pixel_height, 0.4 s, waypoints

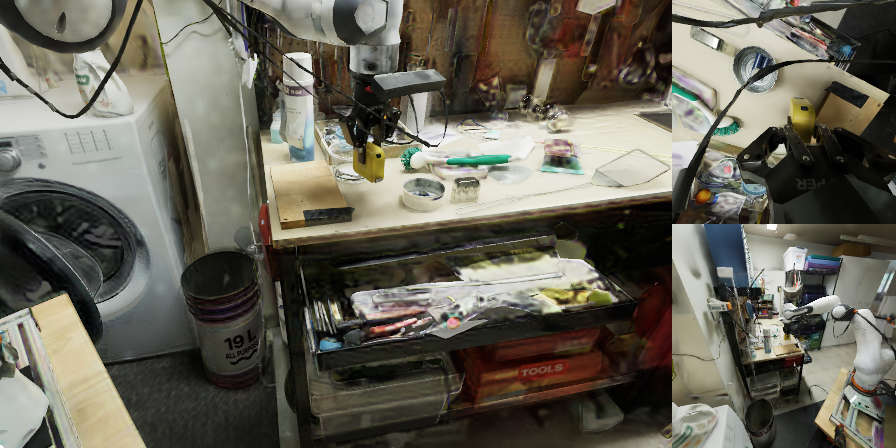R 66 325 764, -1 100 0, -83 0 -55, 34. Camera 416, 0 54 84, 100 1 0

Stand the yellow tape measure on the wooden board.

R330162092500544500466
